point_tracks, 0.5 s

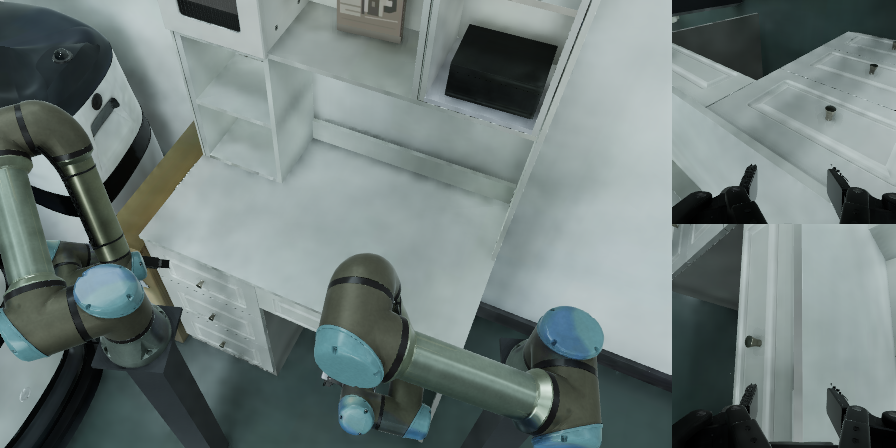R 64 328 1534, 7 -25 97, 28 -93 -26, 60. L -498 114 1685, 70 12 70, -71 9 70, 60. Camera 1482, 0 -58 -81
0: (359.6, 373.9, 1.418)
1: (356.6, 364.5, 1.544)
2: (365.5, 337.6, 1.523)
10: (119.6, 261.0, 1.601)
11: (153.3, 265.0, 1.713)
12: (167.5, 263.8, 1.657)

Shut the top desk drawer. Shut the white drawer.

done
